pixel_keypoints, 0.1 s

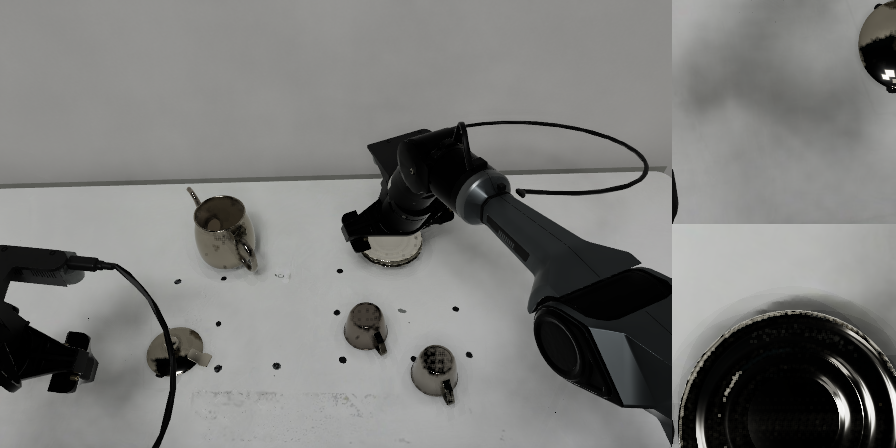R 75 10 803, -15 35 93, 92 -30 26, 99. L -305 143 579, 7 39 92, 99 8 -11, 99. Camera 620, -2 -69 -72

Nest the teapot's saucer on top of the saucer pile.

R579450470515521473593481476 L135672500262716500152696501
